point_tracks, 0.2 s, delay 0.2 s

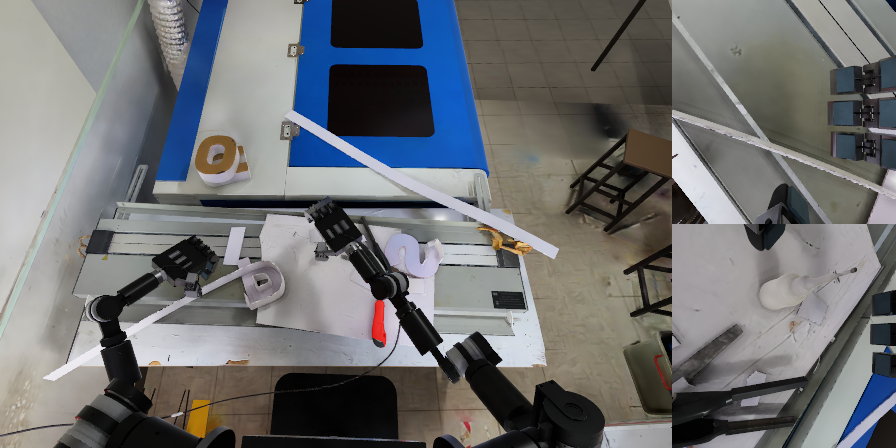R -45 64 1304, 0 47 88, -9 88 -47, 114, tips -111 -42 144, -160 -172 130, -135 -194 129, -109 -213 121. L -442 196 1254, -23 70 67, -6 -70 71, 54, tips -112 61 134, -116 122 136, -91 141 136, -67 159 128. Camera 1273, 1 -47 -88
0: (321.7, 226.2, 1.198)
1: (324.9, 225.5, 1.335)
2: (320.6, 261.2, 1.272)
3: (-0.111, -0.042, 0.144)
4: (-0.160, -0.172, 0.130)
5: (-0.135, -0.194, 0.129)
6: (-0.109, -0.213, 0.121)
10: (199.4, 260.6, 1.174)
11: (201.9, 275.3, 1.281)
12: (197.7, 293.7, 1.228)
13: (-0.112, 0.061, 0.134)
14: (-0.116, 0.122, 0.136)
15: (-0.091, 0.141, 0.136)
16: (-0.067, 0.159, 0.128)

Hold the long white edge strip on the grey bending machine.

0: (293.7, 241.1, 1.154)
1: (295.9, 241.0, 1.291)
2: (297.7, 277.9, 1.222)
3: (-0.111, -0.043, 0.143)
10: (199.5, 260.6, 1.174)
11: (201.9, 275.4, 1.280)
12: (197.7, 293.6, 1.228)
13: (-0.112, 0.060, 0.134)
14: (-0.117, 0.123, 0.136)
15: (-0.092, 0.141, 0.136)
